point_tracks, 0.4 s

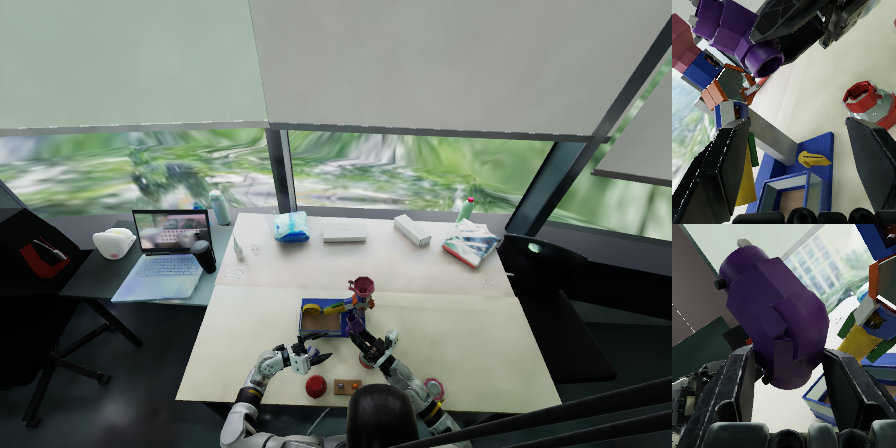R 53 313 870, -72 -62 32, 48 -10 87, 36. L -26 350 871, 94 -19 29, 19 98 3, 54. Camera 1016, 0 -70 -71
0: (386.3, 364.4, 0.832)
1: (350.2, 336.5, 0.846)
2: (358.4, 328.5, 0.894)
10: (286.1, 358.6, 0.836)
11: (329.5, 357.6, 0.872)
12: (324.6, 332.8, 0.869)

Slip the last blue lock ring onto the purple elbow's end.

0: (391.3, 365.2, 0.836)
1: (358.9, 333.5, 0.868)
2: (363.0, 329.6, 0.882)
10: (284.5, 350.1, 0.838)
11: (323.5, 358.5, 0.887)
12: (326.7, 334.8, 0.876)
